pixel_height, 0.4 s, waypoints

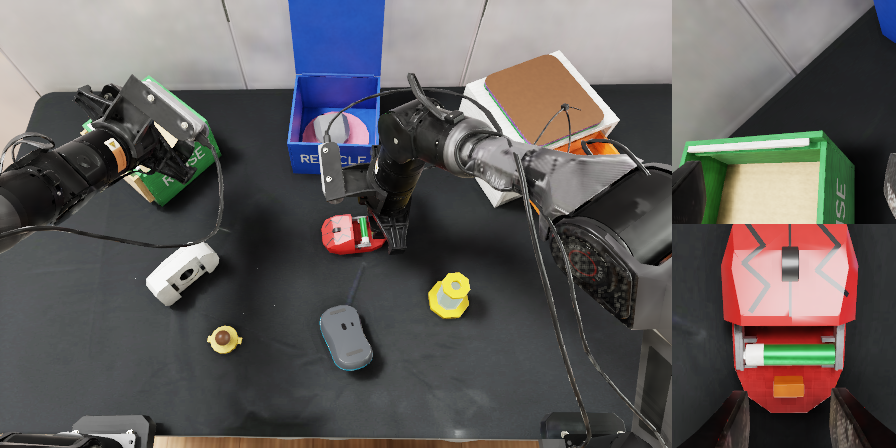R 40 669 335, -14 99 -2, -12 0 99, 35. L -249 531 429, 21 55 81, 76 43 -48, 78. Camera 718, -3 90 44, 100 3 0

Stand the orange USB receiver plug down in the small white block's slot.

R376227025500502499499 L167118187500500500499
